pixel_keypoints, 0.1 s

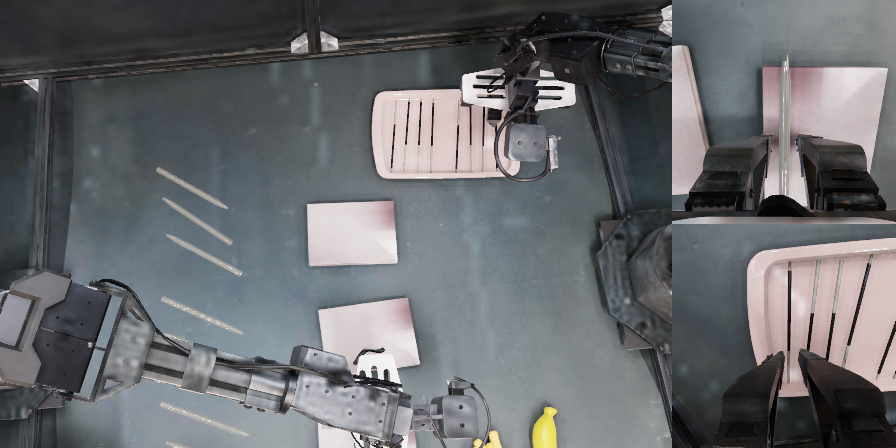R 246 -155 997, 1 32 95, -100 -4 2, 9. L 46 262 876, 2 32 95, 6 95 -32, 19. Camera 937, -1 -32 -95

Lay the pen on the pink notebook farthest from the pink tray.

R683282502672346502655345502 L538791495537823494534771496
